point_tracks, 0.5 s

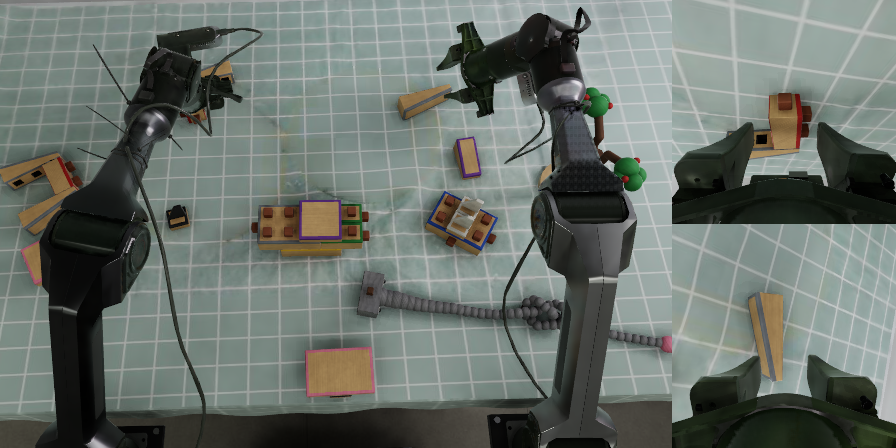R 190 -240 939, -41 0 91, -26 -96 -12, 40. L -245 -208 958, -13 -5 99, -97 20 -12, 58. Camera 856, 0 -38 -93
0: (497.7, 61.6, 0.830)
1: (453.7, 98.3, 0.943)
2: (445.3, 62.7, 0.936)
10: (182.8, 88.5, 0.839)
11: (169.3, 106.0, 0.953)
12: (215.4, 98.0, 0.963)

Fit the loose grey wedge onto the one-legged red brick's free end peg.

0: (497.8, 61.6, 0.830)
1: (453.6, 98.0, 0.943)
2: (445.3, 63.0, 0.936)
10: (178.9, 82.0, 0.830)
11: (166.2, 98.2, 0.945)
12: (211.8, 89.1, 0.953)
